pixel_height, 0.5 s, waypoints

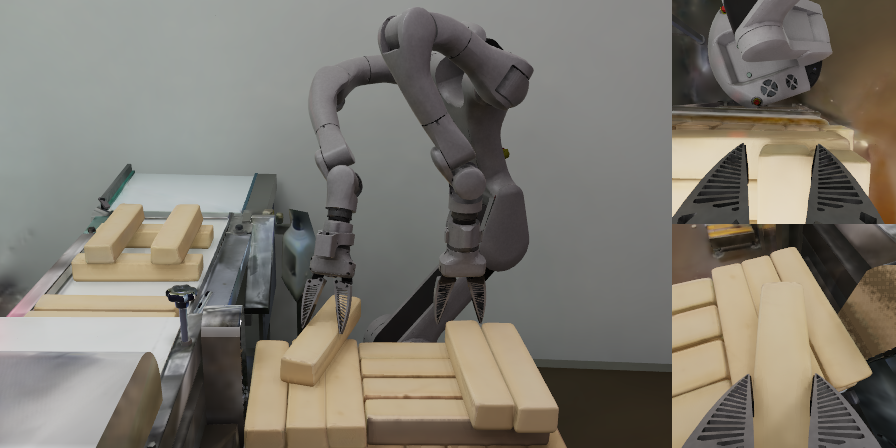R -29 798 1513, -15 87 -46, -95 0 30, 77. L 285 798 1553, 1 100 0, 100 -1 3, 89. Camera 876, 0 34 94, 100 0 0

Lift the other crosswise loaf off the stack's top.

R323319092500500500495 L451320078500500500499
